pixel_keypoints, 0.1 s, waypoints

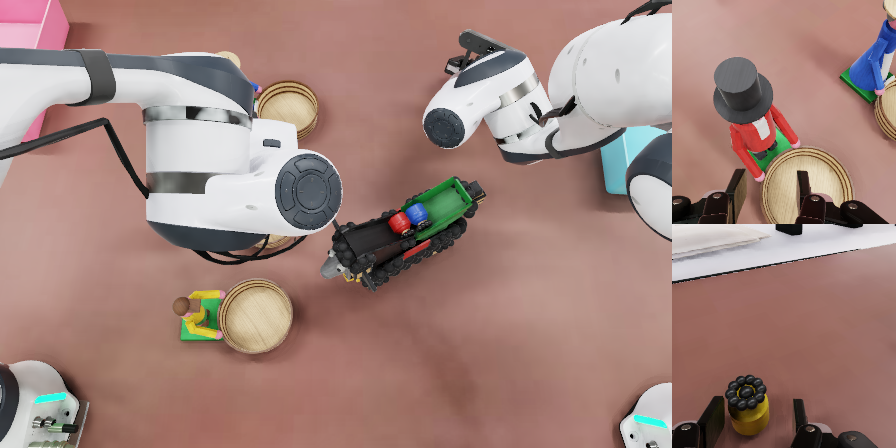R 314 -324 1050, 43 -50 75, 87 46 -19, 50. L -154 -46 777, -38 -5 92, 70 -67 25, 36. Camera 896, -2 -36 -93

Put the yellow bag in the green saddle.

R635290511633255509661272510 L418455499413439499388472500
